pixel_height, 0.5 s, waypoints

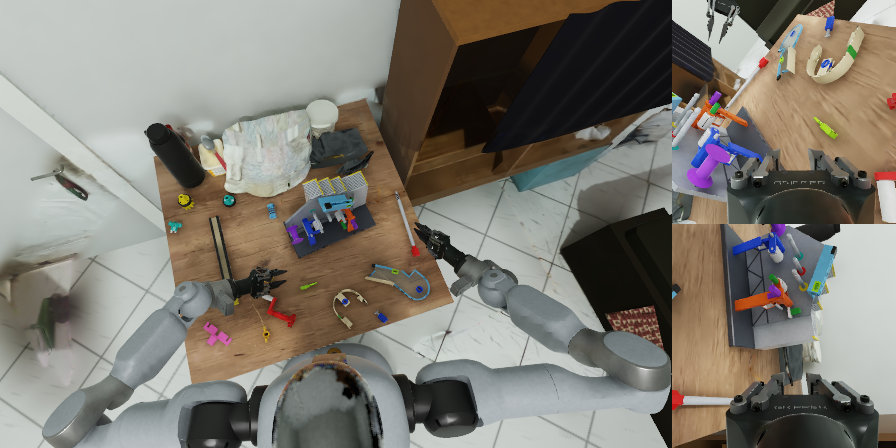R 243 1090 403, -63 28 73, -2 -94 34, 26. L -182 1178 268, 78 53 34, -13 67 -73, 34. Camera 1264, -1 93 36, 100 1 0

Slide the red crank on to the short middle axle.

R417228174500500500501 L265304049435527503499
